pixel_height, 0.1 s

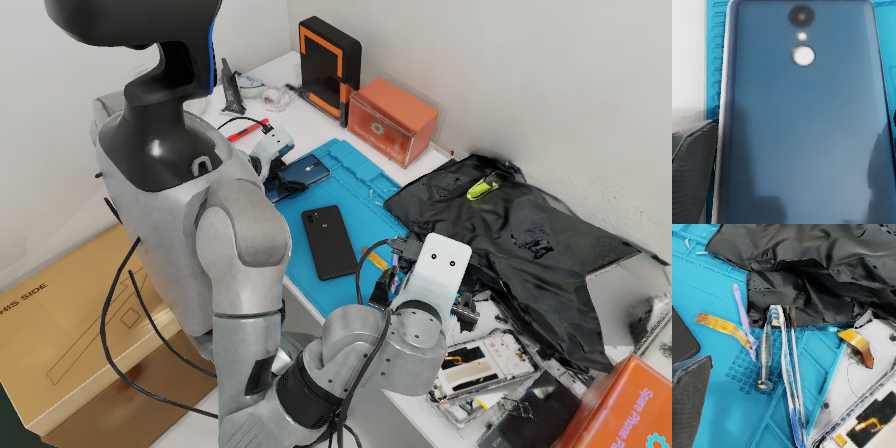R 118 481 269, 31 58 75, 91 4 -41, 82. L -90 647 614, 62 65 44, 58 0 -82, 75. Camera 661, 0 80 60, 100 0 0

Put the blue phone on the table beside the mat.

R429284181 L293177014499501501458
